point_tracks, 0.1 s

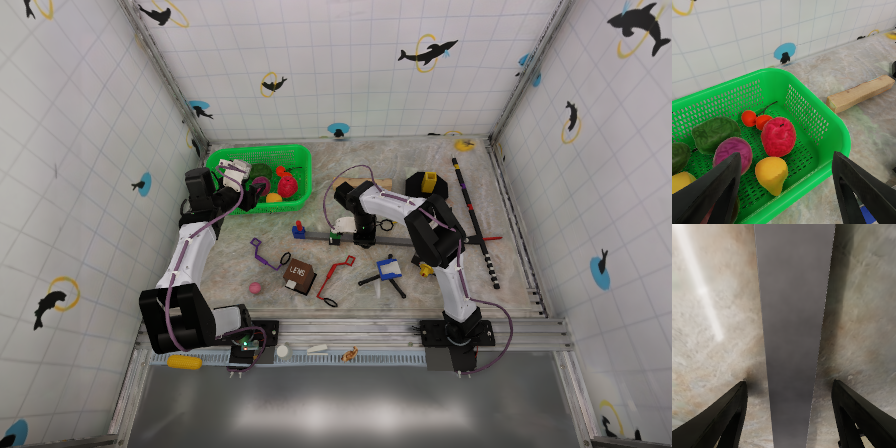R 100 51 1041, 13 50 85, 10 -86 50, 52. L -235 -120 910, 47 -48 74, 87 42 -27, 56. Camera 945, -4 -50 -87
0: (364.1, 220.7, 0.939)
1: (365.6, 249.1, 1.023)
2: (366.7, 229.9, 1.059)
10: (224.5, 200.1, 0.821)
11: (265.3, 187.6, 0.900)
12: (244.5, 177.6, 0.921)

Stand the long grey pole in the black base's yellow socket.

0: (363.7, 220.6, 0.939)
1: (365.7, 243.5, 1.034)
2: (366.1, 235.2, 1.049)
10: (224.5, 200.1, 0.821)
11: (265.3, 187.6, 0.900)
12: (244.5, 177.6, 0.920)
